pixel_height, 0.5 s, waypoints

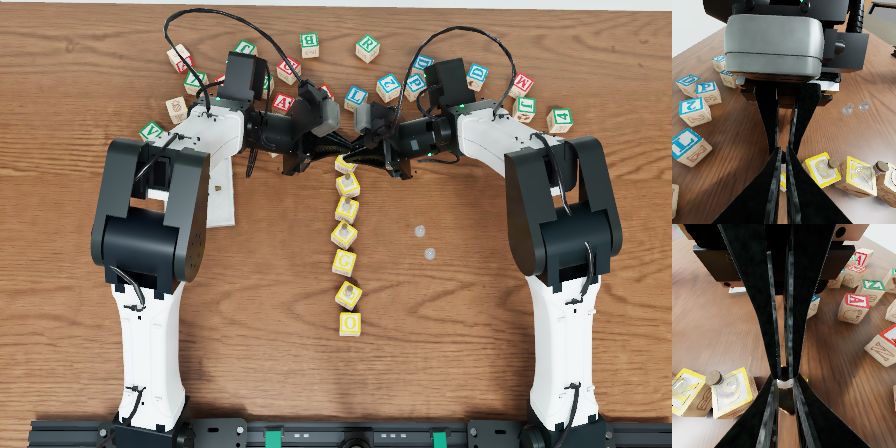R 37 834 419, -90 43 -3, -2 2 100, 14. L 24 809 419, 91 41 2, 5 -6 -100, 7. Camera 877, 2 94 34, 100 -2 0

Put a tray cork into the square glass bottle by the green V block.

R351154044500500500496 L344143078507501500508
